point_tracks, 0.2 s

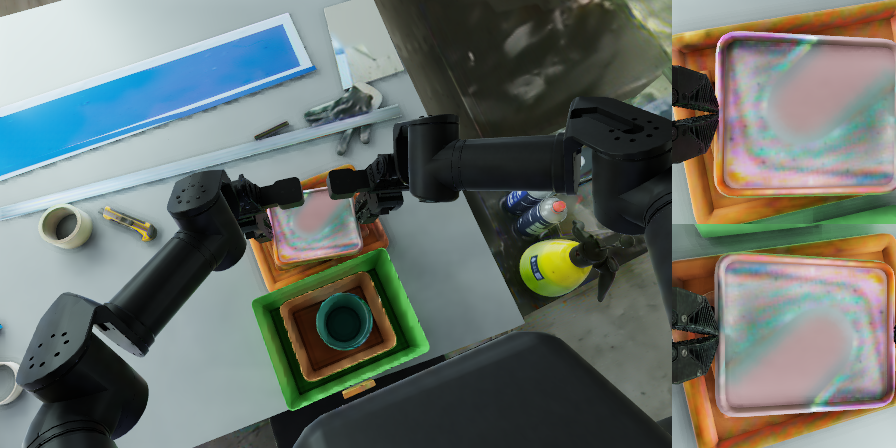R 55 -21 980, -27 32 91, -19 -94 28, 1. L -152 15 965, 16 24 96, 20 94 -27, 2. Camera 986, 0 -28 -96
0: (379.2, 194.2, 0.871)
1: (361.2, 219.0, 0.978)
2: (359.3, 210.1, 0.983)
10: (248.6, 217.0, 0.850)
11: (268.5, 235.7, 0.962)
12: (267.0, 226.3, 0.968)

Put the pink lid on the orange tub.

0: (377.5, 190.8, 0.854)
1: (358.3, 216.4, 0.959)
2: (356.4, 207.5, 0.965)
10: (248.5, 213.6, 0.834)
11: (269.4, 232.5, 0.946)
12: (267.9, 223.3, 0.952)
